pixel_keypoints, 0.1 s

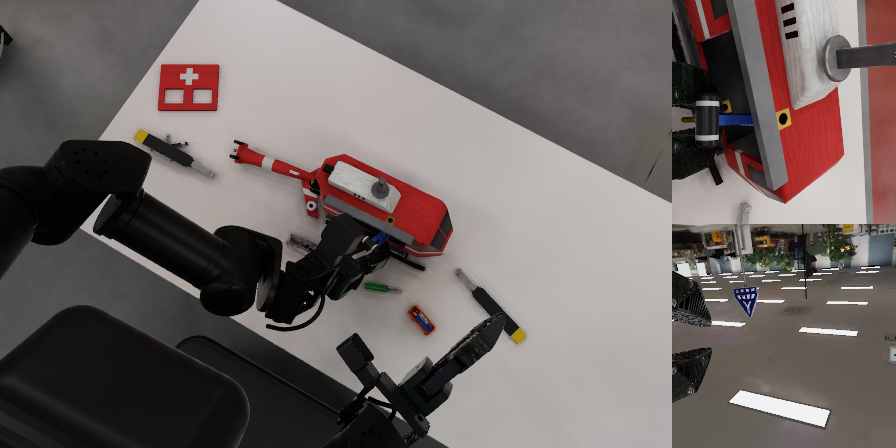R 227 135 900, 70 -68 -21, -26 4 -97, 20. L 78 35 1151, 59 -27 76, 69 66 -30, 10. Camera 1179, 0 -26 -97

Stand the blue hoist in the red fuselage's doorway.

R600727500664642502663650497 L504561499549531498541520495
